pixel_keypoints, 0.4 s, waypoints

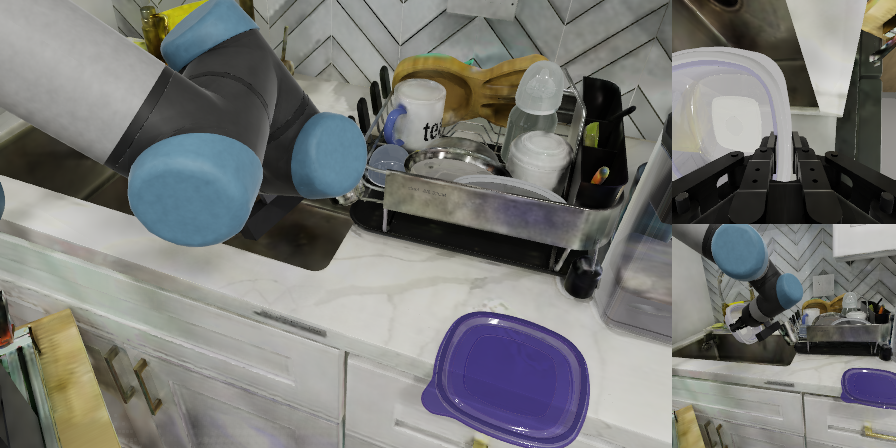R -193 -82 705, -66 -8 75, -63 60 -49, 12. Camera 559, 0 -76 -66

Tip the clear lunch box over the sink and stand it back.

R368357430361413460352429470
